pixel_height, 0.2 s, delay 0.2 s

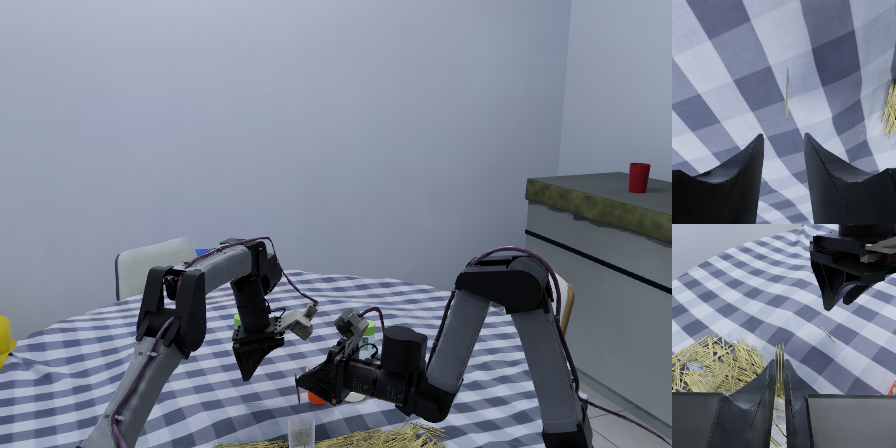R -59 553 1101, -92 -8 39, 39 1 92, 6. L -174 603 1238, 20 98 2, 4 1 -100, 30. Camera 676, 0 23 97, 100 0 0

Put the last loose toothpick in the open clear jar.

R303379123500500500494 L250373070499500500501
